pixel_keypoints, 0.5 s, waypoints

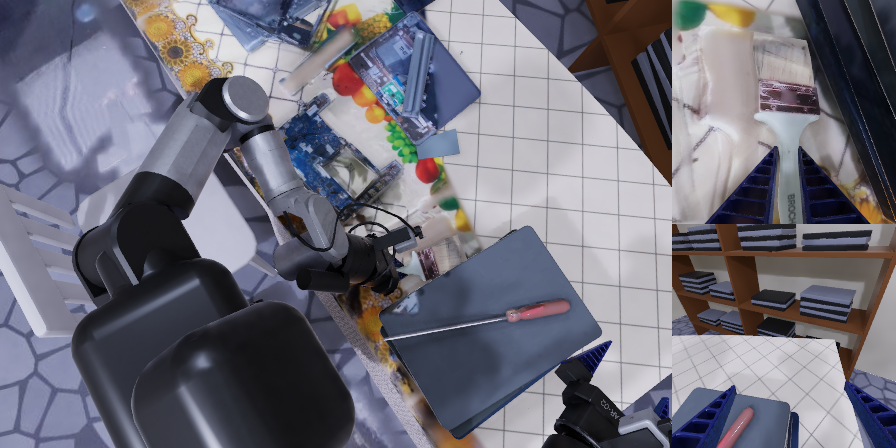R 427 214 675, 71 -58 39, 67 72 -15, 103. L 139 97 992, 68 17 72, 29 84 -47, 22. Camera 1012, 0 -21 -98

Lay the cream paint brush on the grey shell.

R755818500 L528514411570534423566521414
